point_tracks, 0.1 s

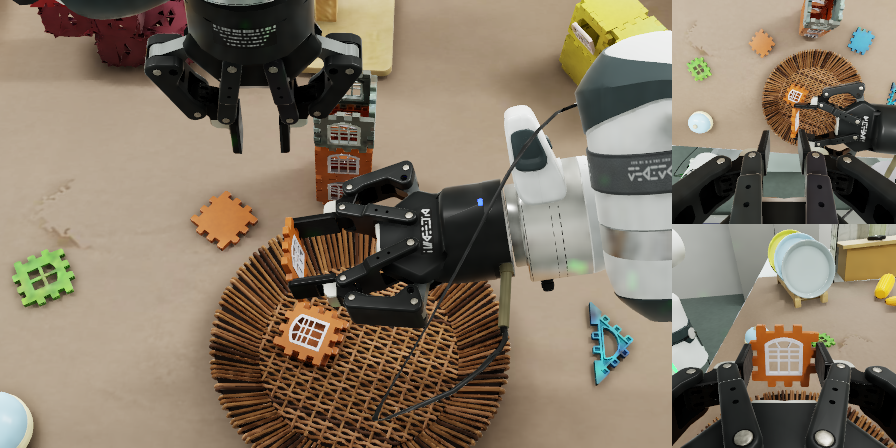R -26 26 783, -97 15 20, -1 -82 58, 54. L -52 -63 690, -1 51 86, 100 0 2, 30. Camera 867, 0 -51 -86
0: (454.2, 235.4, 0.759)
1: (302.2, 297.7, 0.761)
2: (303.5, 219.5, 0.804)
10: (250.5, 12.6, 0.587)
11: (296.9, 132.9, 0.690)
12: (225.4, 133.0, 0.689)

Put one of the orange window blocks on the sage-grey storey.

0: (432.6, 222.4, 0.790)
1: (281.2, 242.5, 0.781)
2: (281.9, 205.6, 0.798)
10: (248.9, 63.3, 0.618)
11: (296.3, 168.6, 0.723)
12: (227.1, 169.3, 0.722)
